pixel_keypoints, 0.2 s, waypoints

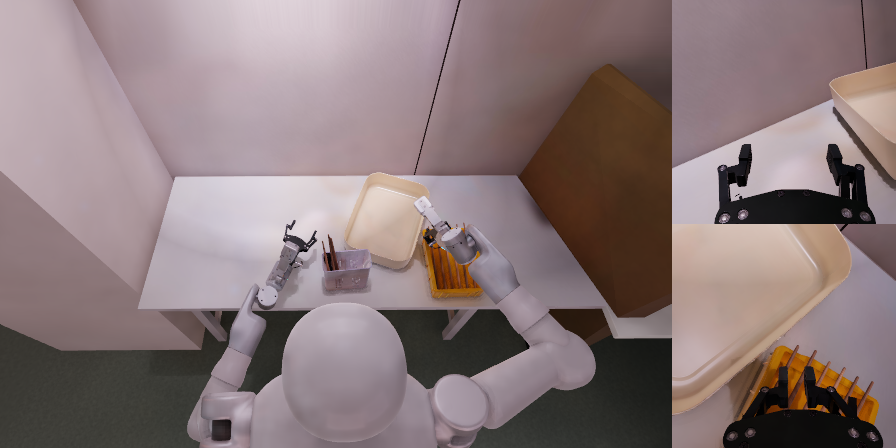R 316 18 1253, -4 -17 98, 82 -57 -7, 15. L -108 18 1258, 39 -81 43, 90 44 2, 69. Camera 1206, 0 -54 -84

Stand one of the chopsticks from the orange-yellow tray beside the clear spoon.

R610514505595509505602504506
